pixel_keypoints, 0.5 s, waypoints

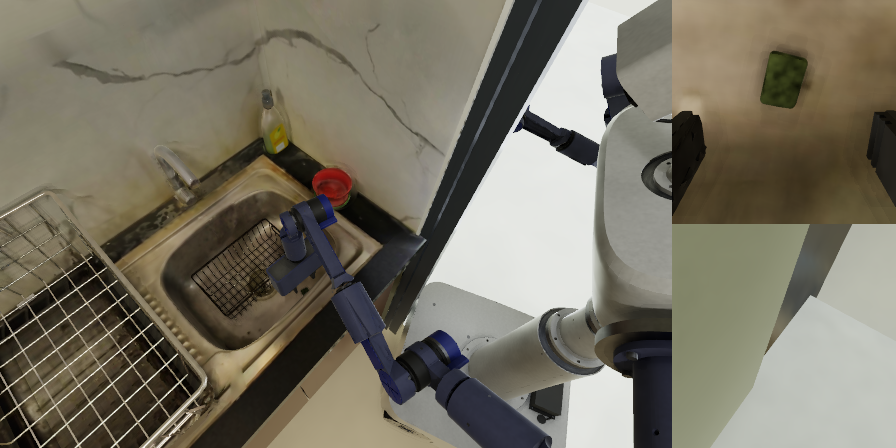R 230 -295 1078, -84 -11 52, 28 -92 26, 82. L -85 152 924, 3 54 84, 73 -59 35, 52. Camera 946, 0 -53 -85

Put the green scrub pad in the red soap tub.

L466572561479588552461611556
